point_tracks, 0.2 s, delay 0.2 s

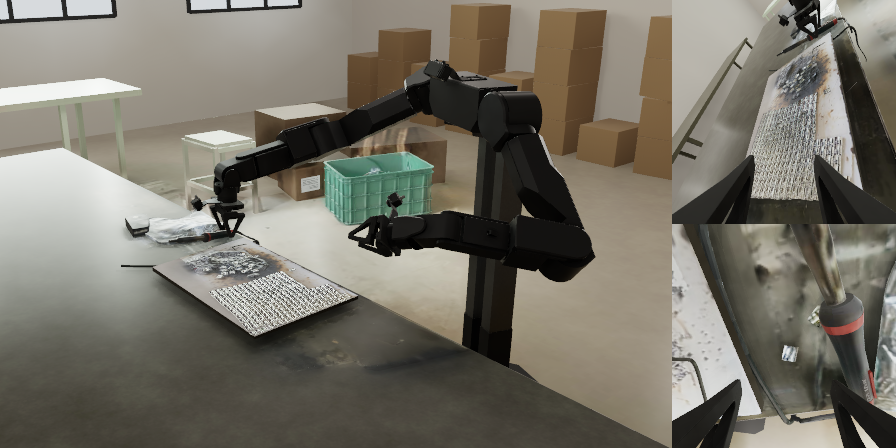R -318 17 2129, -5 95 31, -50 -29 82, 68. L 52 36 1717, -86 11 50, 50 40 77, 46. Camera 803, 0 -94 -34
0: (227.2, 190.3, 2.092)
1: (232.7, 234.5, 2.093)
2: (221.4, 225.5, 2.165)
10: (404.0, 234.0, 1.657)
11: (364.6, 244.7, 1.742)
12: (351.1, 233.9, 1.692)

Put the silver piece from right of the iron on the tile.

0: (226.4, 194.1, 2.095)
1: (231.2, 237.8, 2.100)
2: (221.0, 229.5, 2.164)
10: (404.0, 234.0, 1.657)
11: (364.6, 244.6, 1.742)
12: (351.1, 233.9, 1.692)
